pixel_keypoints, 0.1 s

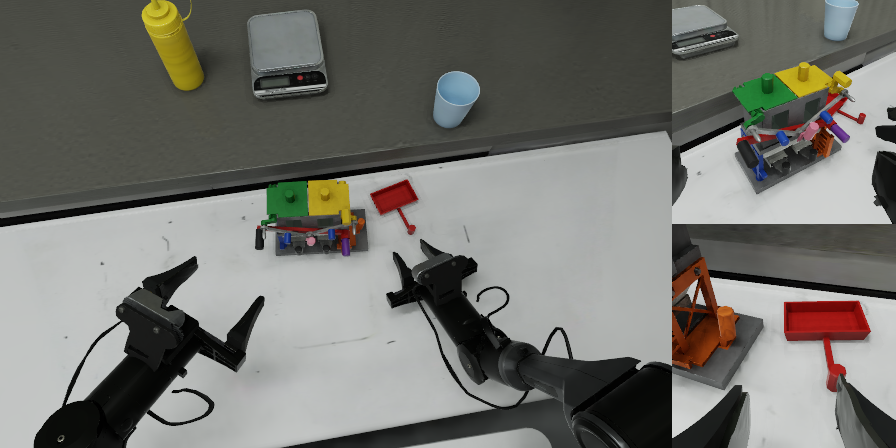R 133 53 772, -36 -61 71, 92 -36 16, 44. L -147 83 565, 47 -61 64, 87 46 -19, 98. Camera 794, 0 -38 -92

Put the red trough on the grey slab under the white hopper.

R620609516566544509600523510 L320708500427630499350562501
